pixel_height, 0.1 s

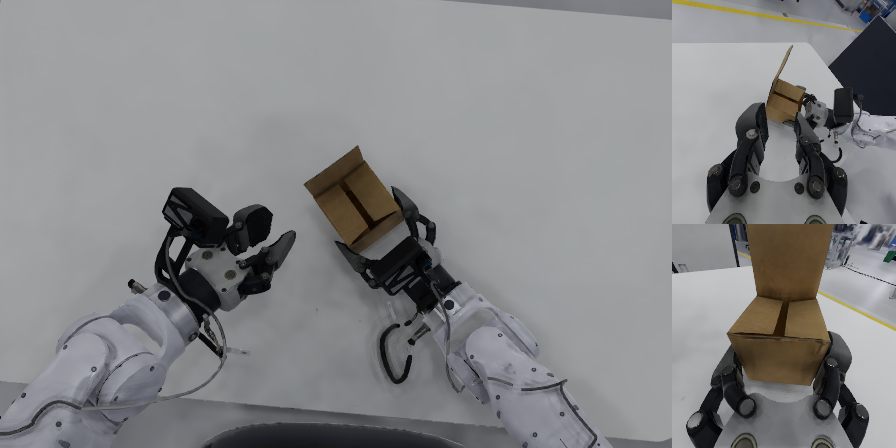R 36 1138 196, -64 7 77, 76 -10 64, 92. L -69 1021 162, 70 32 64, 71 -37 -60, 36. Camera 1211, 0 99 16, 100 0 0

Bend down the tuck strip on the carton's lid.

R364221059491501510461 L279226186524509512496
